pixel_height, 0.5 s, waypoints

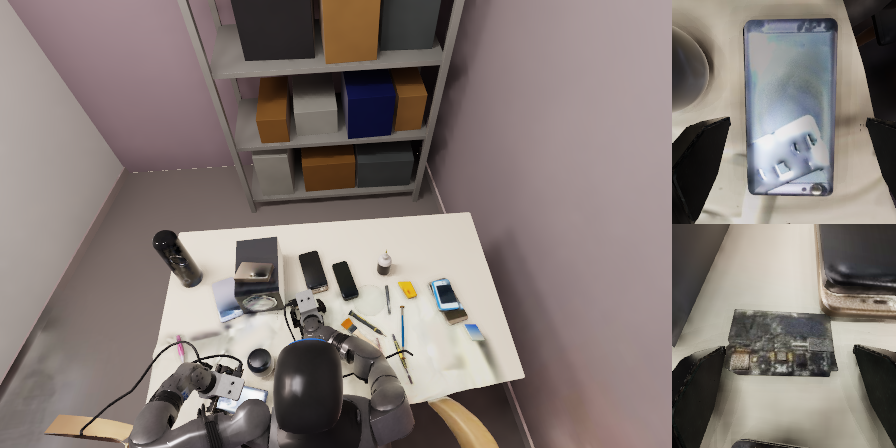R -125 1126 476, -25 60 76, 95 -1 32, 73. L -299 1064 200, 36 93 -10, -21 -2 -98, 77. Camera 1135, -2 82 57, 100 3 0

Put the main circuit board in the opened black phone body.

R304305010500500501501 L232396072500500500501
